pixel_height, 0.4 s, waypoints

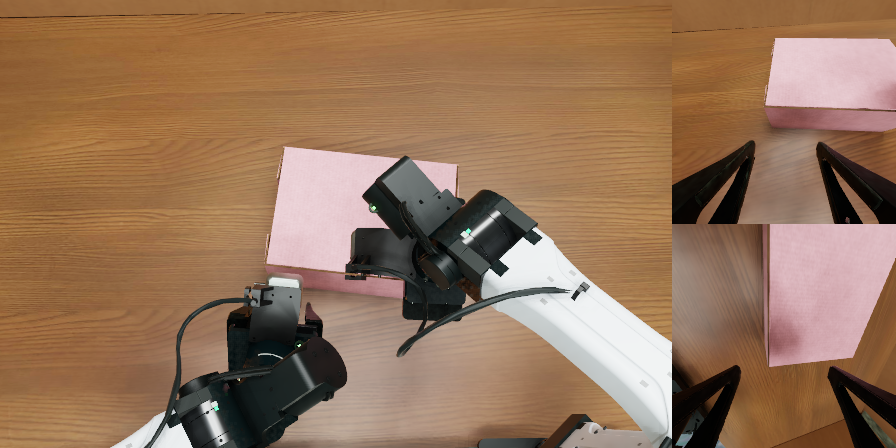R 115 735 226, 2 97 25, 4 -25 97, 88. L -67 780 174, 5 64 77, 100 1 -8, 60. Camera 902, 0 94 35, 100 0 0

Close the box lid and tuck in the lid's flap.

done
